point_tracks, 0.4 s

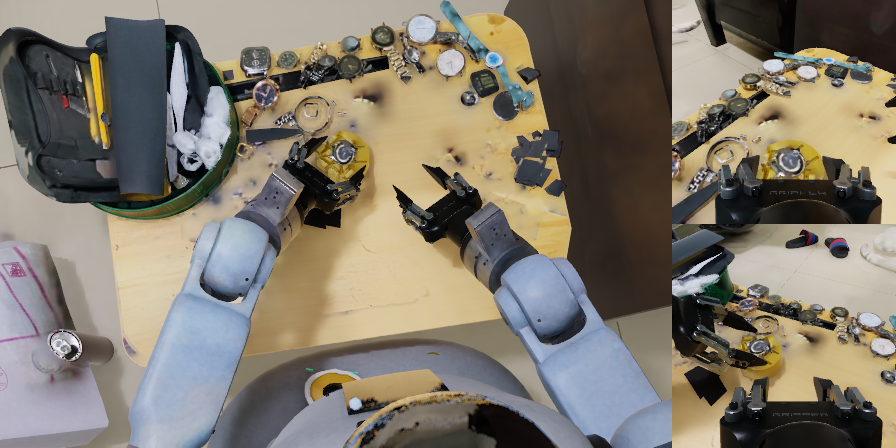R 105 -63 1280, -44 -50 75, 81 -57 10, 49. L 11 -103 1334, 46 -48 74, 79 60 -11, 70. Camera 1341, 0 -17 -99
0: (457.9, 221.4, 1.191)
1: (391.4, 193.1, 1.277)
2: (431.3, 164.9, 1.284)
10: (303.5, 191.2, 1.245)
11: (368.5, 172.0, 1.329)
12: (319.4, 135.6, 1.339)

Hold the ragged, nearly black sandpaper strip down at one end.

0: (457.9, 221.4, 1.191)
1: (391.1, 193.3, 1.277)
2: (431.5, 164.7, 1.284)
10: (290.6, 197.5, 1.196)
11: (358.8, 177.0, 1.280)
12: (308.1, 138.7, 1.289)
